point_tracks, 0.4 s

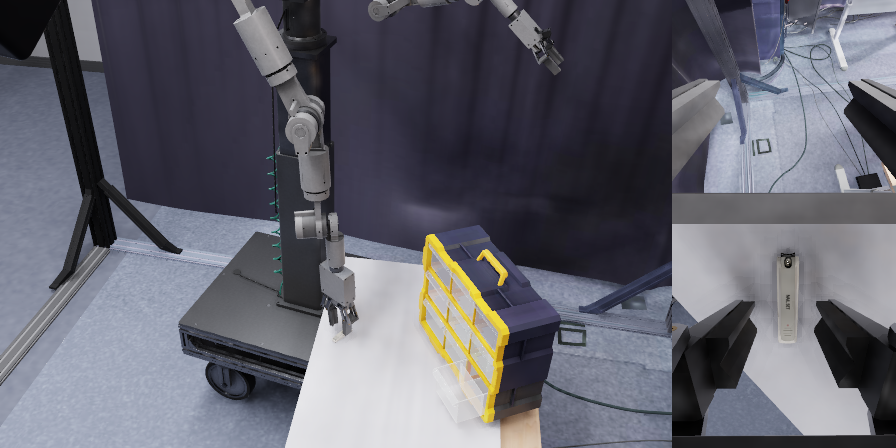R 12 276 1968, 5 80 60, 70 40 -59, 39. L 686 -482 2214, 69 71 15, -36 51 -78, 74. Base. Camera 1381, 0 -83 -56
0: (338.2, 292.6, 1.896)
1: (332.8, 320.0, 1.986)
2: (347.9, 330.4, 1.951)
10: (534.0, 38.1, 2.197)
11: (557.7, 72.6, 2.178)
12: (561.3, 62.0, 2.251)
base: (0.000, 0.000, 0.000)

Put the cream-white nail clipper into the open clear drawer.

0: (340.3, 293.9, 1.904)
1: (333.3, 321.9, 1.991)
2: (348.9, 332.6, 1.956)
10: (534.0, 38.4, 2.197)
11: (557.7, 72.8, 2.178)
12: (561.3, 62.2, 2.252)
base: (0.000, 0.000, 0.001)
